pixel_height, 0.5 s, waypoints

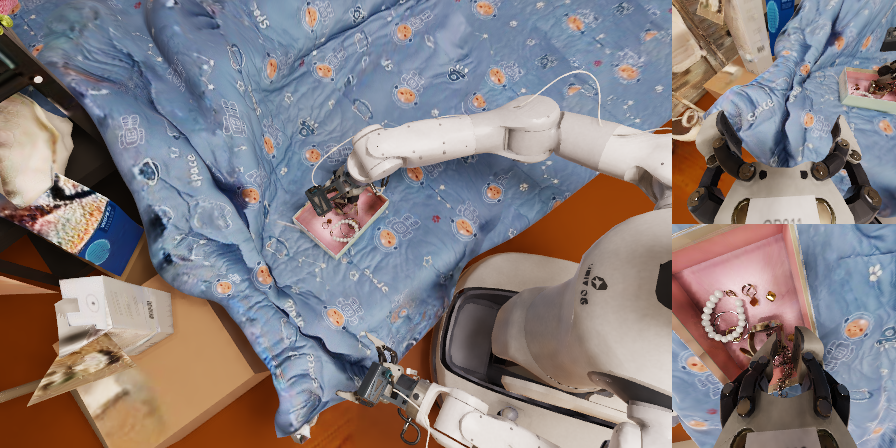R -3 1186 393, -35 93 -8, -49 -11 87, 18. L 21 1053 -10, -85 29 45, 47 0 88, 126. Camera 1236, 0 97 26, 100 0 0

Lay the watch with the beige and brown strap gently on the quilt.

R338197037500500499482
